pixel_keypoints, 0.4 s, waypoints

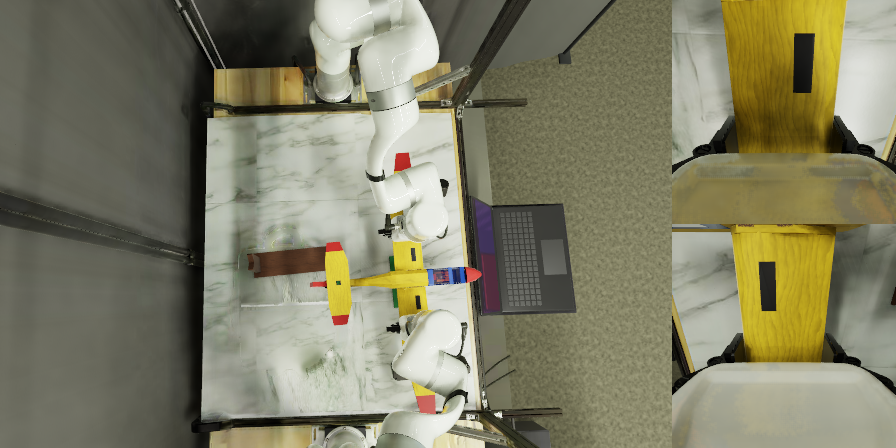R 188 24 1162, -1 13 99, -100 7 -2, 76. L 205 266 1126, 0 21 98, 100 -7 2, 76. Camera 1284, 0 -17 -98

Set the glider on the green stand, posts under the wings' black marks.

R578506502580513501560514502 L587654503588651502568653503
